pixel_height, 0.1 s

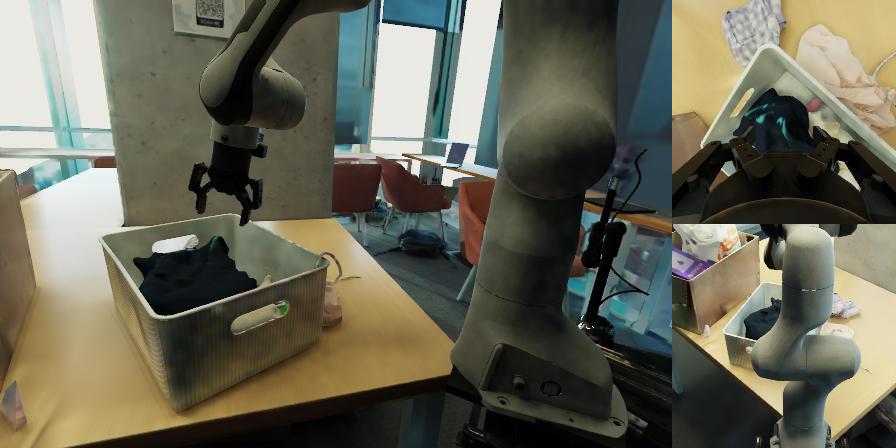R -229 218 702, -21 98 3, 97 21 -12, 85. Camera 415, 1 30 95, 100 -5 0

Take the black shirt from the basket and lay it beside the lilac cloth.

R223229169500500500500
